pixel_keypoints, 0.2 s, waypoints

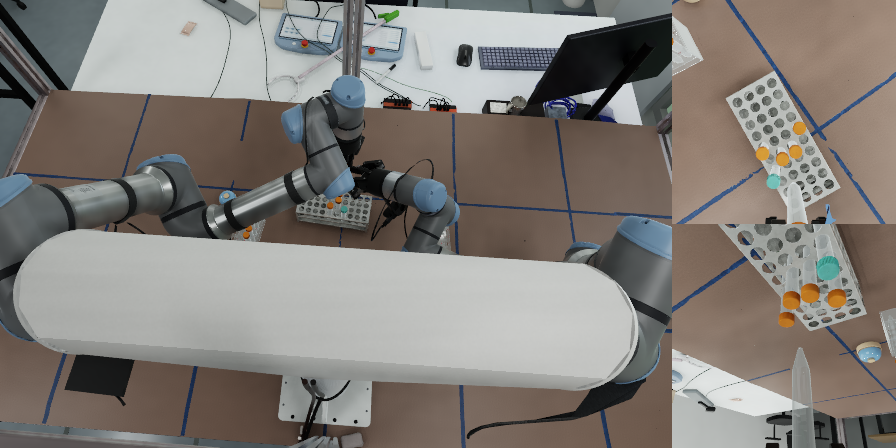R 34 -144 1278, -65 -26 71, -63 70 -33, 36. L 26 -162 1255, 0 42 91, 63 -70 32, 21. Camera 1394, 0 -42 -91

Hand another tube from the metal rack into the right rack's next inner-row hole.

R542437500514422495510429505 L510378500512412497507419503
